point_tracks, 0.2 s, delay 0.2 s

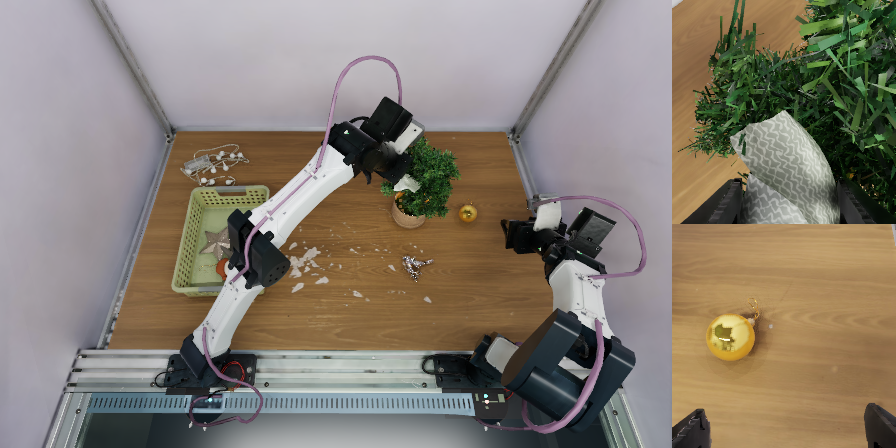R 436 -1 828, -7 -40 91, 100 -7 5, 64. L 143 -141 810, 46 -3 88, 72 60 -35, 39. Camera 849, 0 -51 -86
0: (551.2, 246.3, 0.718)
1: (501.9, 224.7, 0.826)
2: (535.9, 222.1, 0.830)
10: (379.2, 156.4, 0.704)
11: (407.3, 170.4, 0.800)
12: (387.7, 156.9, 0.820)

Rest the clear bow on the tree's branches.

0: (551.3, 246.4, 0.718)
1: (501.7, 224.7, 0.825)
2: (536.0, 222.0, 0.830)
10: (378.8, 157.0, 0.705)
11: (406.3, 170.2, 0.802)
12: (387.0, 157.2, 0.822)
